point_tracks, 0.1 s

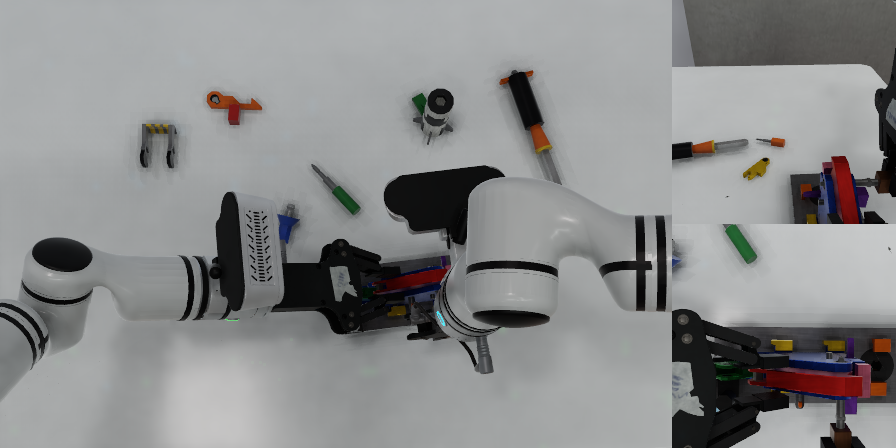R 110 105 847, 0 25 97, 99 -13 3, 12. L 53 62 859, 86 2 50, 12 96 -24, 20. Camera 929, 0 -24 -97
0: (463.7, 310.7, 0.731)
1: (430.5, 331.1, 0.847)
2: (461.7, 326.9, 0.848)
10: (281.9, 287.6, 0.798)
11: (390.6, 304.7, 0.854)
12: (385.2, 266.0, 0.864)

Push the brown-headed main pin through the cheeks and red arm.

0: (463.2, 307.9, 0.732)
1: (435.8, 328.1, 0.848)
2: (455.5, 325.4, 0.848)
10: (281.9, 287.4, 0.798)
11: (390.8, 307.9, 0.853)
12: (384.6, 262.6, 0.864)
